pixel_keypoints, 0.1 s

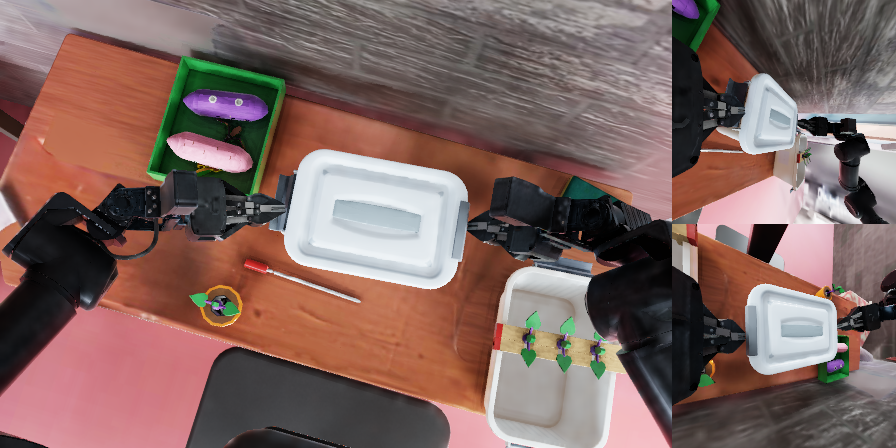R 205 7 932, -56 3 83, 22 -96 18, 0. L -90 -20 946, 92 -1 38, 8 98 -17, 0. Camera 1049, 0 -17 -99

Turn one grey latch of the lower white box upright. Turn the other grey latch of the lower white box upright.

R730504478656517480658496480 L342488527427490519425470519
